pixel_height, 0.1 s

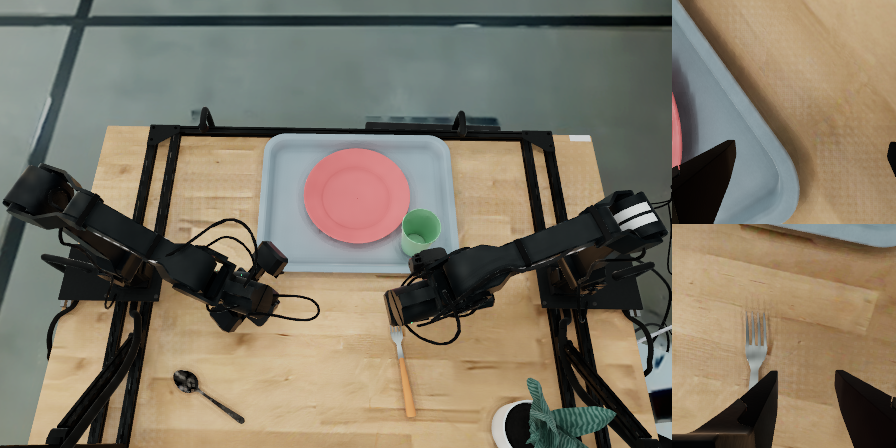R 179 905 231, -6 99 11, 98 4 20, 29. L -136 967 286, 41 88 26, -61 47 -64, 80. Camera 1043, 0 92 40, 100 0 0

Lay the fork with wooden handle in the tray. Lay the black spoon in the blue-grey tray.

R427314131499502500501 L260298073494499502499
